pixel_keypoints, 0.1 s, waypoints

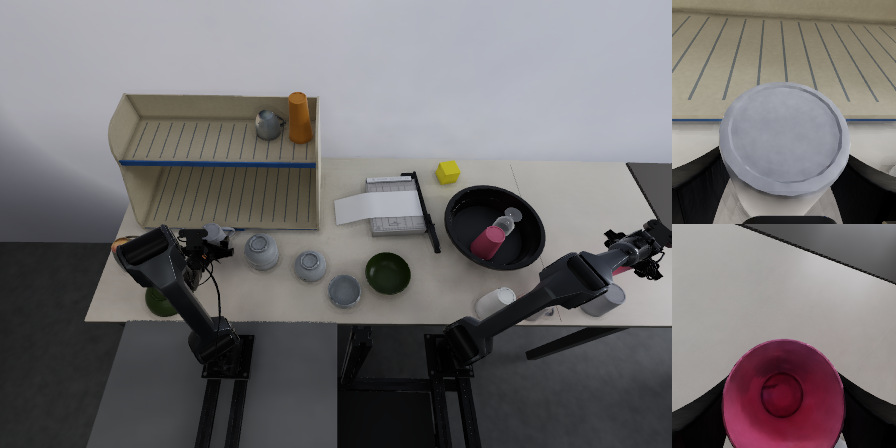R 853 92 998, 54 14 83, 49 75 -44, 74. L -389 50 1091, 3 -44 90, 100 5 -1, 73. Camera 1017, 2 -52 -86

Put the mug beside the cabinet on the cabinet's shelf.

R797543499782536491798557509 L362554479385523481369522480
